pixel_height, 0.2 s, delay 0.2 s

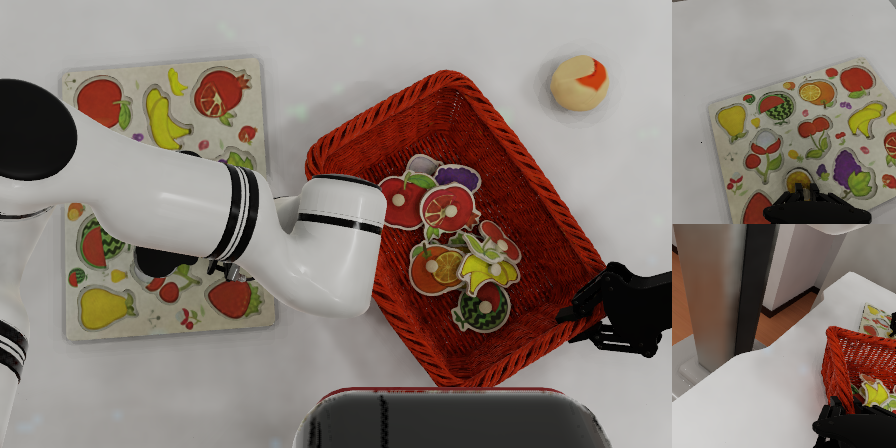R 214 771 34, -72 67 -19, -50 -31 81, 14. L -130 823 126, -34 94 10, 32 1 95, 12. Camera 851, -2 99 17, 100 2 0

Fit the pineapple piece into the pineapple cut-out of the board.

R575323080500500500496 L223235025500502500489
